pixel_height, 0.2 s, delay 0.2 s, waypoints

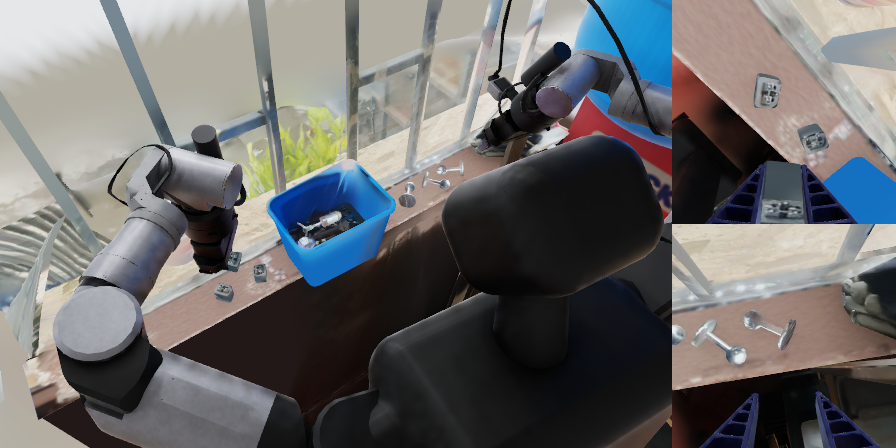R 356 731 825, -23 85 47, 90 1 43, 40. L -211 744 510, -8 98 17, 12 -16 98, 26. Camera 884, 0 78 63, 100 0 0

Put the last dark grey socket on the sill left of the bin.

R489145153500501500501 L198298050495482494474
